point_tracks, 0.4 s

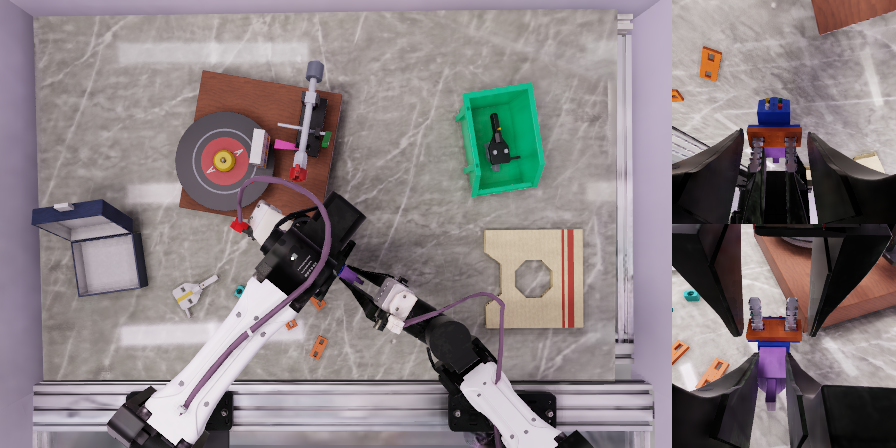R 23 88 758, -85 -50 13, 51 -86 1, 20. L -8 67 745, 2 2 100, 51 -86 1, 52. Camera 856, -1 0 -100
0: (411.5, 312.9, 0.743)
1: (343.8, 285.8, 0.758)
2: (355.8, 265.5, 0.758)
10: (328.8, 270.4, 0.625)
11: (342.2, 245.6, 0.745)
12: (320.1, 282.7, 0.745)

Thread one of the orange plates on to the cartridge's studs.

0: (411.5, 312.9, 0.743)
1: (346.8, 280.7, 0.758)
2: (352.8, 270.5, 0.758)
10: (326.6, 270.9, 0.606)
11: (340.3, 245.9, 0.726)
12: (318.0, 283.4, 0.725)
